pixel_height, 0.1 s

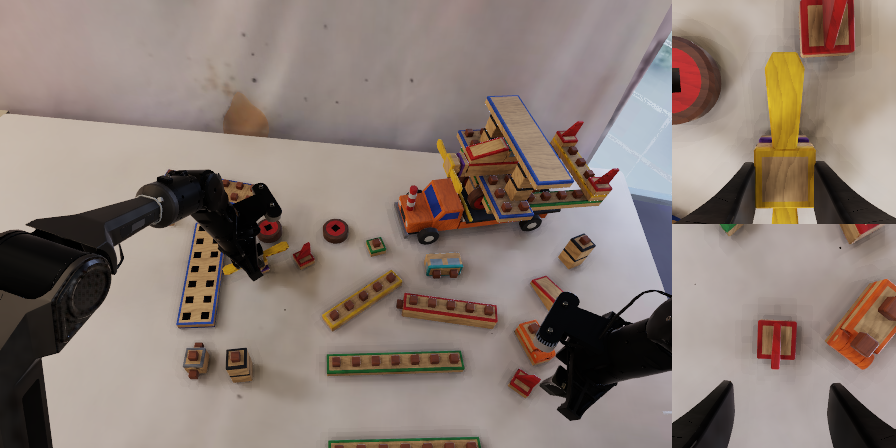R 319 640 224, -19 97 16, 63 -1 78, 48. L -152 690 454, 22 97 13, 48 1 -88, 31. Camera 733, 0 79 61, 100 0 0

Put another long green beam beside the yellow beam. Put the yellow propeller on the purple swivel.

R553373090501502503501 L253257043500500500469
